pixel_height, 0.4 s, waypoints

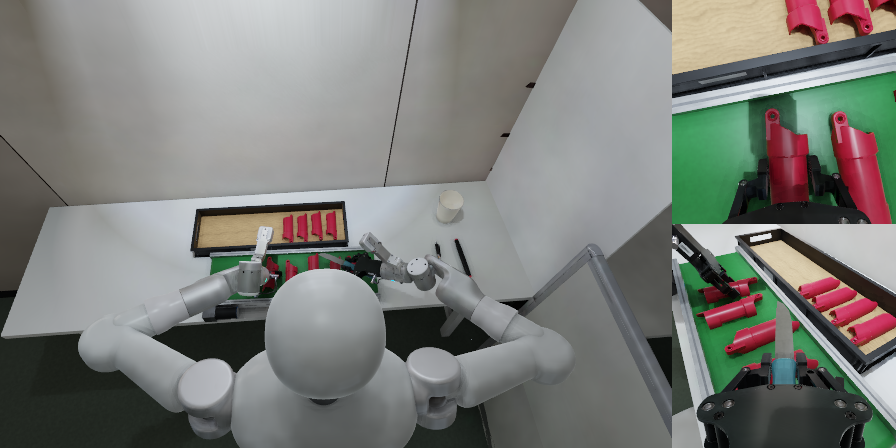R 46 1117 576, -78 49 38, 44 0 90, 23. L -208 1181 575, 6 87 48, 100 -3 -7, 39. Camera 1237, 1 84 55, 100 -1 0

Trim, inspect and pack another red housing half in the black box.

R348264119500500500477 L270272063499500500461
